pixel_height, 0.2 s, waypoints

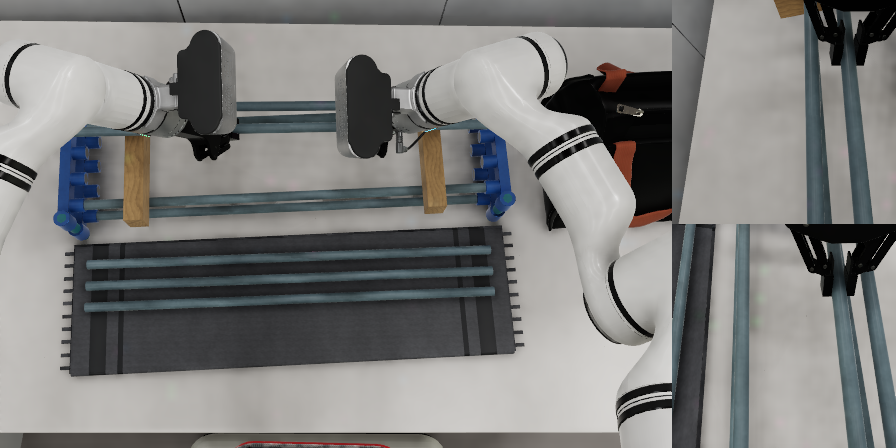R 41 848 346, -38 90 21, -3 -24 97, 12. L -117 846 341, 37 90 23, 3 23 -97, 12. Camera 981, 2 97 25, 100 -2 0

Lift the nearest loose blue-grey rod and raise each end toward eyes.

R356122168500497505488 L225126175500497505488
